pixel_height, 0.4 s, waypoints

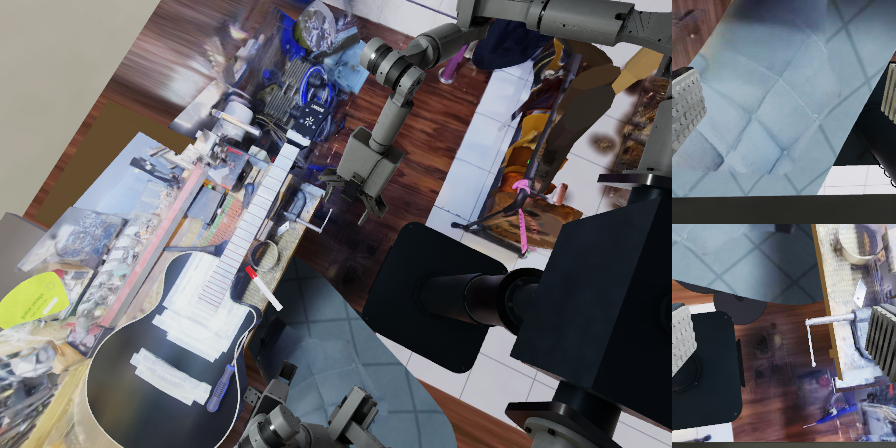R 17 776 162, -29 87 -41, -83 -1 56, 81. L -128 873 -226, -1 100 3, 44 -2 90, 81. Base. Camera 1014, 0 99 17, 100 0 0

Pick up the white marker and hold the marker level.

R344210239500500500500 L279389141500500500500 B519498500
